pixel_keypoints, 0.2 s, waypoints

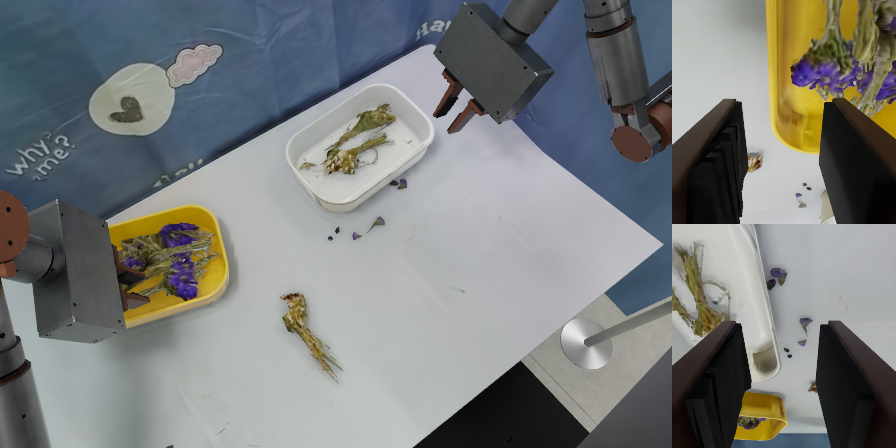R 171 -160 778, -36 58 73, 55 77 -33, 26. L -265 86 681, 26 30 92, -32 -87 37, 26. Camera 809, 0 -40 -92

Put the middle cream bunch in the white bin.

R661243500 L228573492294580492299624495
